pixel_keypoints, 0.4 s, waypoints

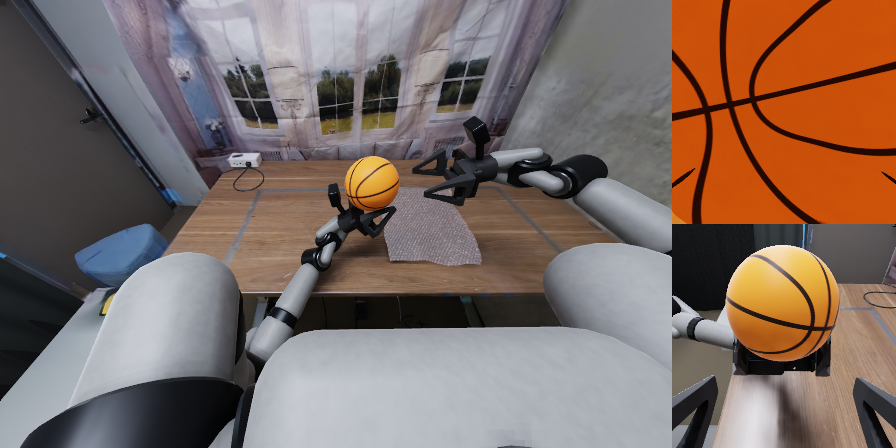R 195 -97 448, -97 17 18, 0 -72 70, 89. L 122 -63 478, 76 -47 -46, 0 70 -71, 89. Base. Camera 523, 0 -70 -71

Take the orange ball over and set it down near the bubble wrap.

R651423496599461498585419497 L515497493560485489552442490 B500500500
